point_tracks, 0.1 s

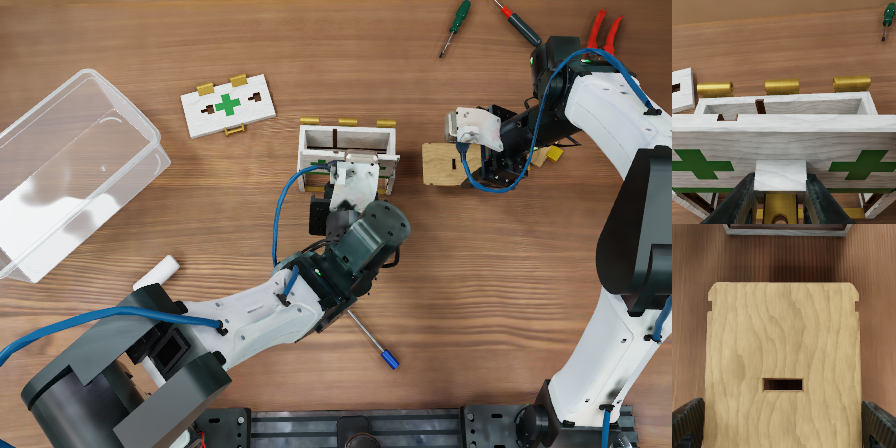R 209 -99 807, -50 25 83, 3 -95 31, 74. L 17 -68 732, 1 -73 68, 100 6 5, 22. Camera 786, 0 -31 -95
0: (529.0, 131.5, 0.708)
1: (468.9, 189.3, 0.793)
2: (466.0, 135.3, 0.821)
10: (348.3, 239.6, 0.651)
11: (362.3, 177.9, 0.733)
12: (333.6, 176.0, 0.731)

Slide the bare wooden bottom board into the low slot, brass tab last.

0: (529.0, 131.7, 0.708)
1: (468.2, 177.3, 0.799)
2: (466.6, 146.8, 0.815)
10: (349.2, 239.8, 0.653)
11: (355.5, 178.1, 0.736)
12: (341.7, 177.2, 0.734)
